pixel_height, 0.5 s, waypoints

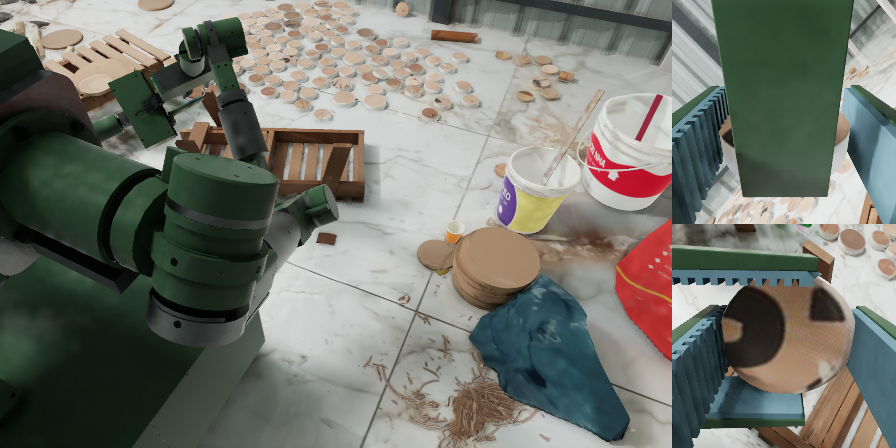R -319 618 955, -27 71 65, 84 -15 52, 49. L -324 622 954, 84 -15 52, 46 69 -56, 49. Camera 910, 0 75 66, 100 0 0

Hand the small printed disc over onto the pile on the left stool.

R194087292500500500525 L191089288500500500457
